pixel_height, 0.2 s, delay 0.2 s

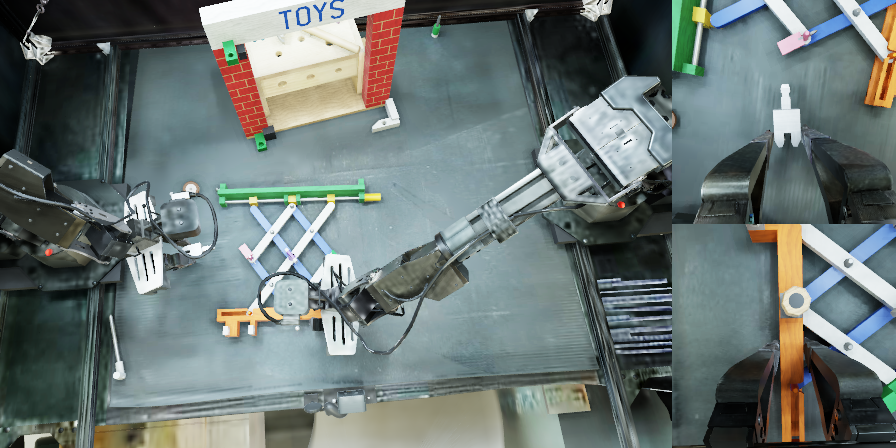R -47 796 111, -50 87 -1, -3 -1 100, 19. L -259 753 204, 38 92 10, 27 -1 -96, 22. Camera 818, -1 95 32, 100 1 0

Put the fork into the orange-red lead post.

R314312021500500500493 L187288062501515498490
